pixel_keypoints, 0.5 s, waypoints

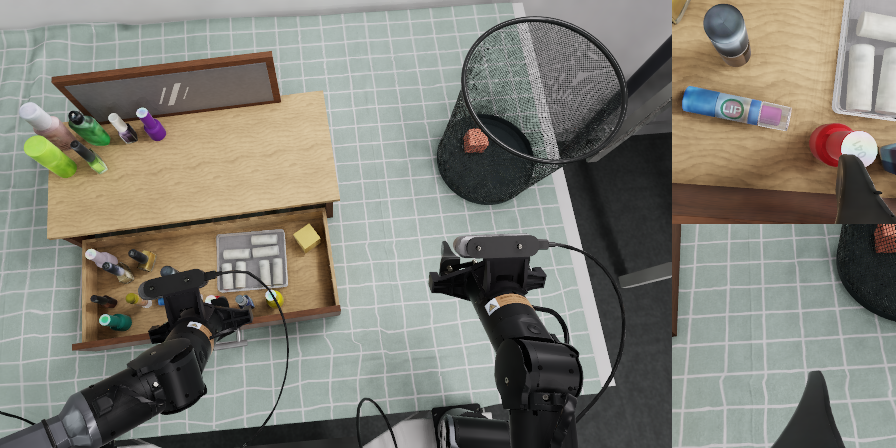R 184 35 645, -4 -48 87, 100 -4 3, 61. L -191 127 724, -7 -16 98, 98 -21 3, 26. Camera 842, 1 -28 -96

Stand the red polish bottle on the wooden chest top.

R664620500602540500663536500 L360669513391619512359629509
